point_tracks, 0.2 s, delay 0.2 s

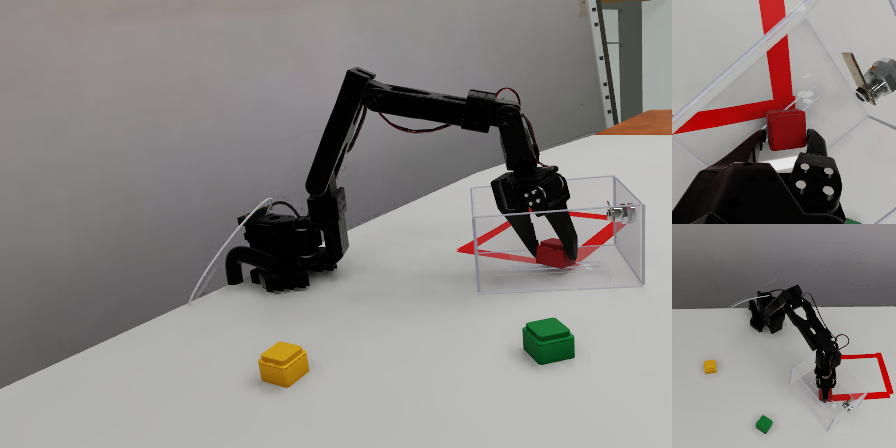R 233 28 657, 33 92 23, 60 -1 -80, 34. Camera 270, -14 -95 -28
0: (522.8, 144.6, 0.629)
1: (529.6, 249.2, 0.679)
2: (574.1, 250.2, 0.635)

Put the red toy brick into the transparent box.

0: (523.5, 138.1, 0.630)
1: (522.4, 243.1, 0.685)
2: (577.7, 244.9, 0.632)
